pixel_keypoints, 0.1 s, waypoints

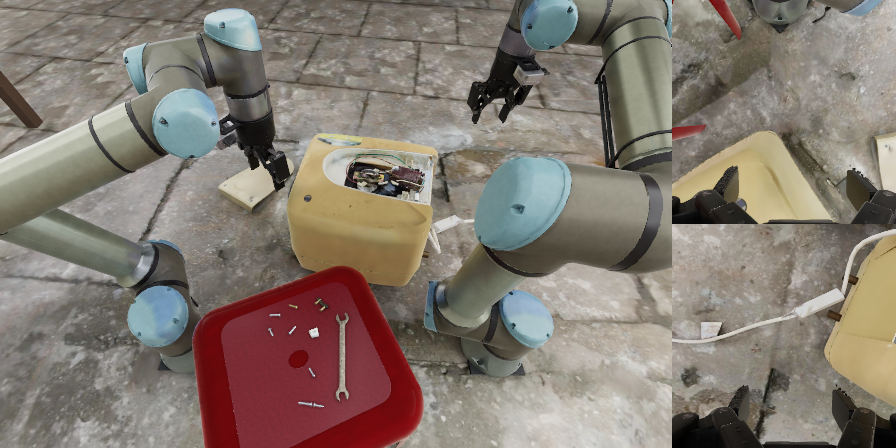R 390 -269 823, 0 62 79, -99 12 -9, 70. L -154 -104 722, 1 61 79, -69 -57 45, 88. Camera 888, -1 -61 -79

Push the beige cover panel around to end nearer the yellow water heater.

R670275500666341500636346501 L402353525400405518431436526
